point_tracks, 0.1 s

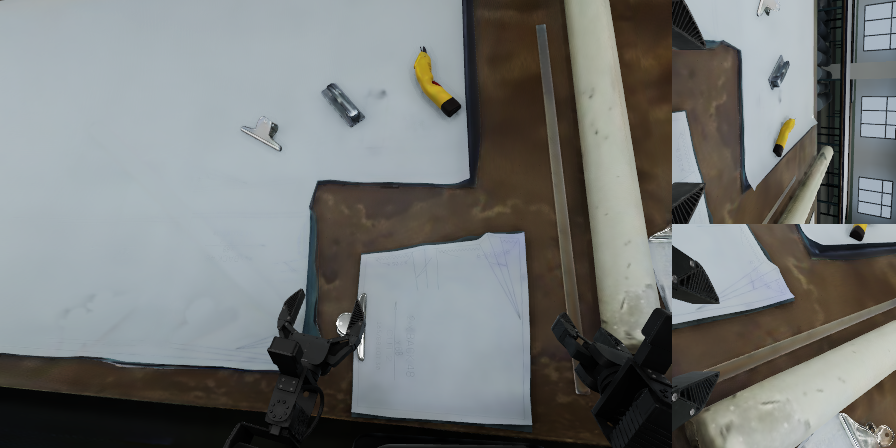R 422 177 781, 16 -29 95, 92 38 -4, 63. L -5 124 872, 30 -78 55, 94 13 -33, 108. Camera 990, -22 -40 -89
0: (613.1, 369.5, 0.668)
1: (560.9, 318.8, 0.783)
2: (606.8, 337.6, 0.780)
10: (312.3, 347.6, 0.805)
11: (365.4, 295.1, 0.851)
12: (302.4, 283.3, 0.893)

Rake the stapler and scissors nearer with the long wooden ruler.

0: (611.2, 369.0, 0.671)
1: (559.6, 326.7, 0.790)
2: (600.1, 343.9, 0.785)
